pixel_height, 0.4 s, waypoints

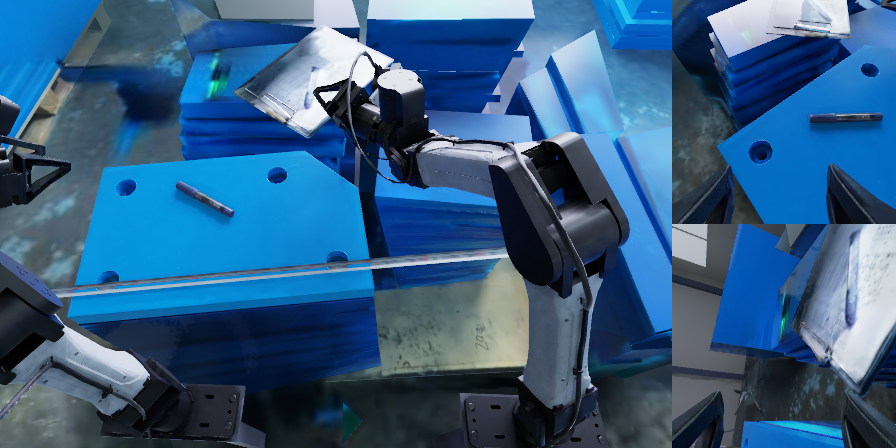R -21 561 576, -67 25 70, 43 90 9, 67. L -420 473 385, 44 60 67, 84 -2 -54, 55. Camera 888, -1 87 50, 100 2 0

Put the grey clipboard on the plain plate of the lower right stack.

R342126236473526533501 L047159415500500500499
